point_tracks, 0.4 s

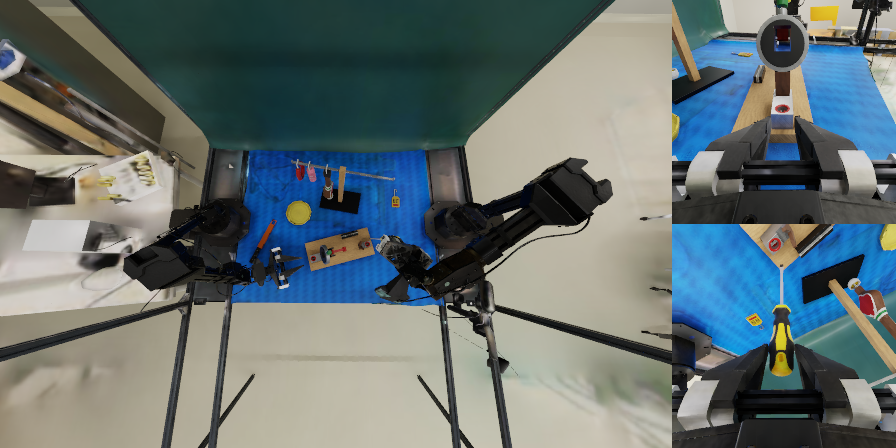R 178 51 580, -11 -37 92, -89 -38 -26, 28. L -138 148 726, 96 -24 15, 27 94 -20, 20. Camera 802, 0 -20 -98
0: (412.6, 262.5, 0.470)
1: (399.9, 243.4, 0.587)
2: (387.4, 237.9, 0.574)
10: (268.8, 270.9, 0.708)
11: (301.4, 267.4, 0.722)
12: (299.1, 257.2, 0.730)

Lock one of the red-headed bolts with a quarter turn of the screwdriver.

0: (400.1, 259.6, 0.459)
1: (389.0, 240.2, 0.574)
2: (378.1, 241.5, 0.572)
10: (268.8, 270.8, 0.708)
11: (301.5, 267.3, 0.722)
12: (299.2, 257.3, 0.730)
